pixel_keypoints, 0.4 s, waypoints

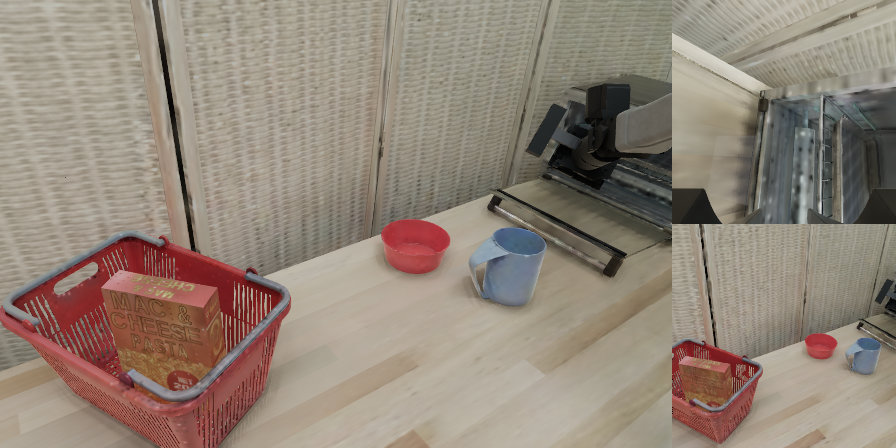R 505 -102 951, 21 1 98, 47 -88 -9, 38. Camera 497, 1 -86 -51

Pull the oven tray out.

R787399490757433492775389490
